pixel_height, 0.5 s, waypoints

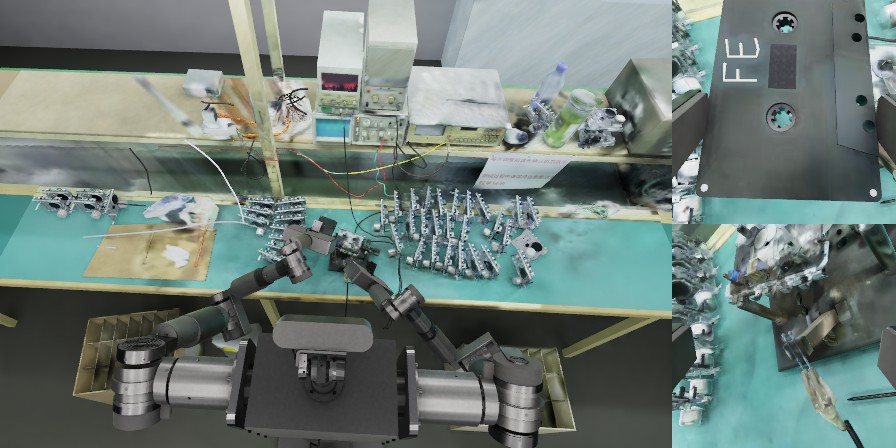R 67 1222 566, -29 60 75, 73 64 -23, 70. L -55 1147 649, 24 78 58, 93 -1 -37, 63. Camera 1351, 0 86 52, 100 0 0

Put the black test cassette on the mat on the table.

R356266129500500500501 L314256067501469499489
